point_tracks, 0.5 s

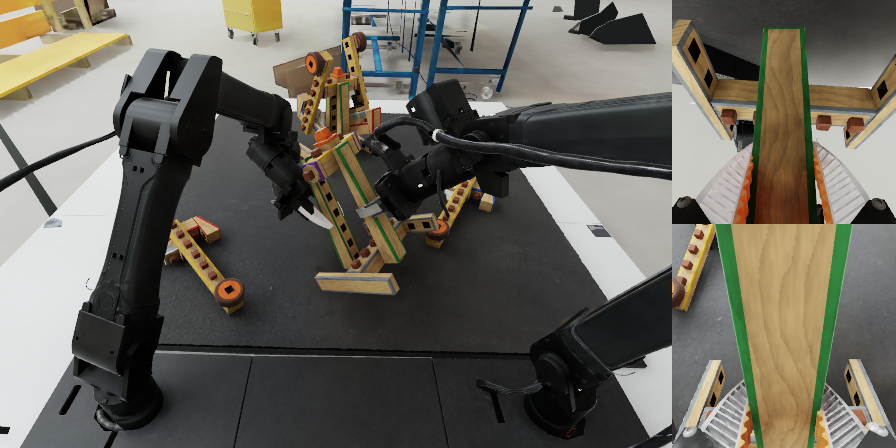R 59 -32 607, -59 30 75, 54 -54 65, 31. L -11 -15 670, 72 69 -6, 53 -49 69, 31. Camera 557, 1 -77 -64
0: (427.0, 176.3, 0.517)
1: (363.5, 212.9, 0.590)
2: (378.1, 197.3, 0.623)
10: (283.5, 171.8, 0.677)
11: (337.1, 209.6, 0.687)
12: (322.1, 222.9, 0.652)

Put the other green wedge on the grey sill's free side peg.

0: (426.9, 176.3, 0.517)
1: (365.3, 211.0, 0.594)
2: (376.5, 199.1, 0.619)
10: (285.0, 168.0, 0.674)
11: (337.5, 207.0, 0.683)
12: (325.9, 218.0, 0.658)
